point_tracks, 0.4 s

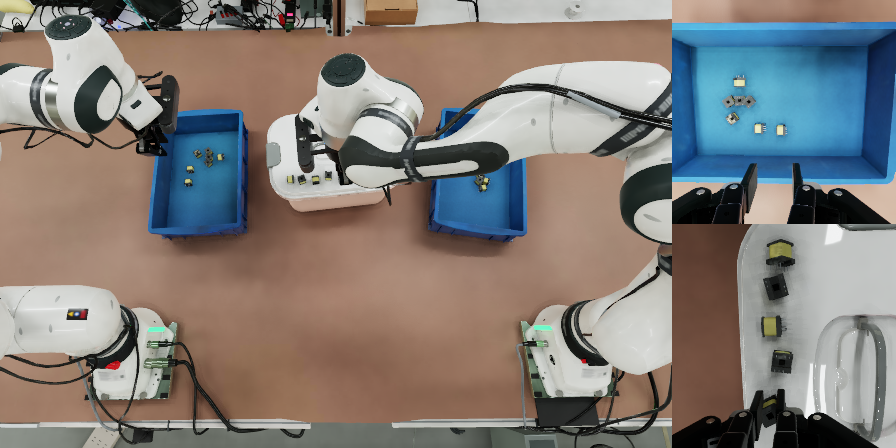R 16 -118 951, 1 34 94, -12 -93 34, 15. L -414 -185 953, 1 35 93, 6 93 -35, 34. Camera 1040, -1 -35 -94
0: (342.7, 147.7, 0.838)
1: (343.5, 180.8, 0.945)
2: (341.6, 167.6, 0.957)
10: (137.8, 115.5, 0.841)
11: (160.5, 156.0, 0.943)
12: (162.6, 136.5, 0.962)

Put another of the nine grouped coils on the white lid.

0: (338.9, 147.8, 0.849)
1: (340.4, 183.9, 0.952)
2: (337.9, 164.3, 0.971)
10: (137.8, 115.6, 0.841)
11: (160.5, 156.1, 0.944)
12: (162.6, 136.6, 0.962)
